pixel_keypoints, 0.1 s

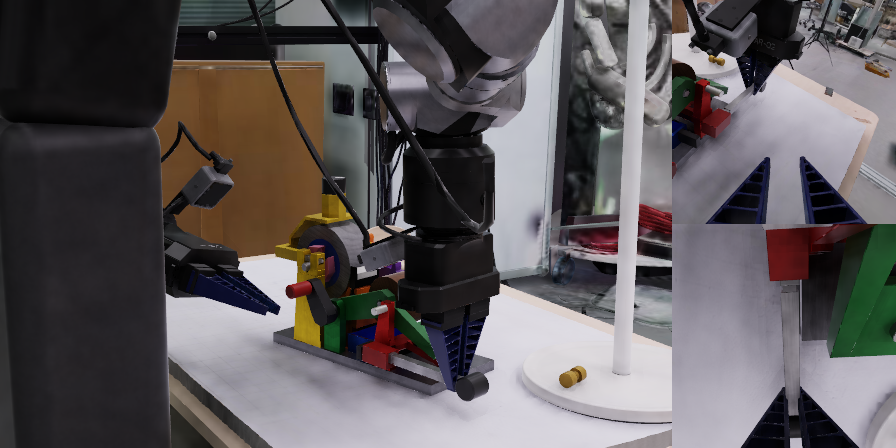R 118 156 975, -2 98 22, 71 -14 69, 10. L -72 85 1008, 85 33 -42, -42 -6 -90, 25. Camera 385, 0 -98 -21

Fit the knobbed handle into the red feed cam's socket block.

R619558503609735506620726499 L341562500419622498442622502
